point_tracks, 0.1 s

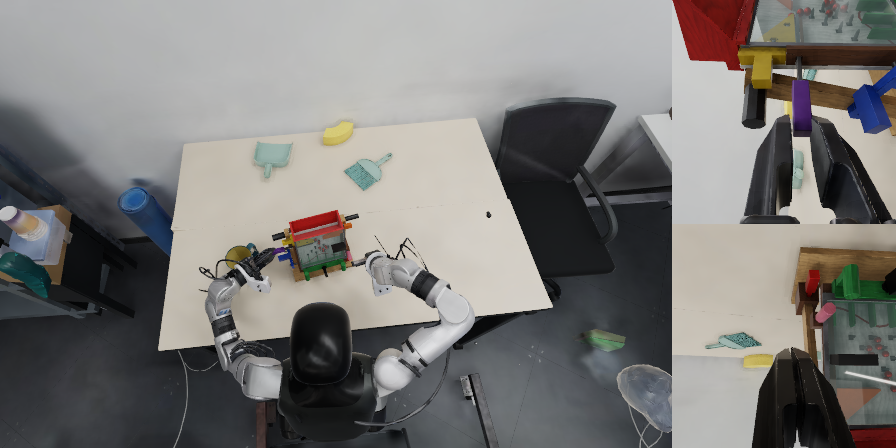R 93 92 1030, -17 -13 98, -95 28 -13, 0. L -180 84 1032, 71 -56 42, 8 67 74, 12. Camera 1110, -2 -48 -88
0: (380.8, 266.7, 0.913)
1: (371.8, 255.2, 1.032)
2: (365.2, 257.2, 1.029)
10: (238.8, 279.4, 0.981)
11: (274.5, 256.5, 1.044)
12: (272.1, 249.8, 1.020)

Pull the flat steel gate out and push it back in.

0: (380.7, 266.7, 0.913)
1: (371.7, 255.2, 1.032)
2: (365.2, 257.2, 1.029)
10: (234.7, 280.2, 0.979)
11: (270.1, 255.9, 1.038)
12: (268.5, 251.7, 1.023)
